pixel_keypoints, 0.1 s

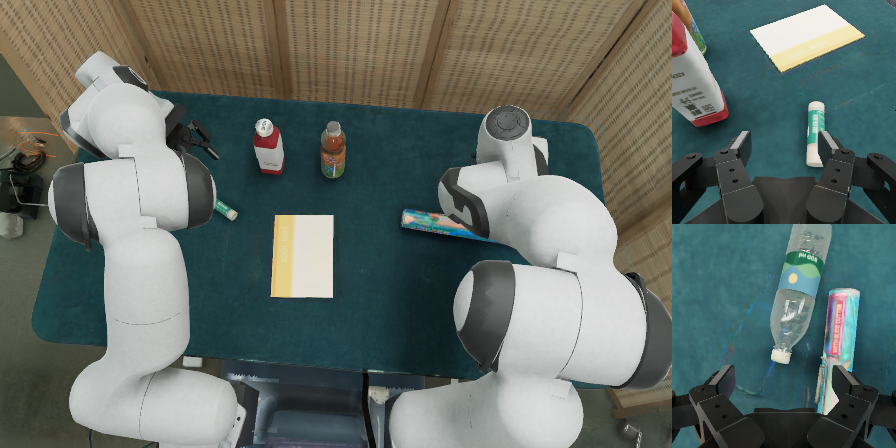R 358 -98 1147, 23 21 95, -8 98 -20, 85. L -316 -140 1222, 60 59 54, -50 81 -32, 59. Camera 1188, 1 -38 -93

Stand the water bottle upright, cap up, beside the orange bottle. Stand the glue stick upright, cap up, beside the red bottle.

R684402504674402506670466501 L329372484356442492373408489
